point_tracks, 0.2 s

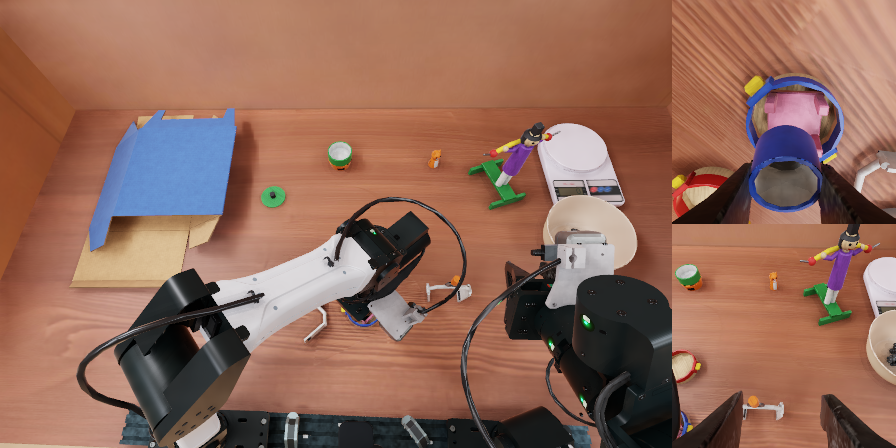R 249 61 476, 4 -47 88, 100 0 -5, 42. L 56 139 682, 6 43 90, -72 65 -25, 34. Camera 752, -4 -44 -90
0: (577.6, 341.0, 0.371)
1: (503.3, 271.1, 0.478)
2: (552.5, 271.3, 0.475)
10: (367.0, 280.3, 0.574)
11: (355.9, 309.1, 0.675)
12: (376.2, 288.7, 0.689)

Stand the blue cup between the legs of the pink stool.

0: (577.7, 340.9, 0.371)
1: (503.5, 271.1, 0.478)
2: (552.3, 271.3, 0.475)
10: (366.5, 282.6, 0.586)
11: (355.9, 310.2, 0.687)
12: (372.2, 294.1, 0.699)
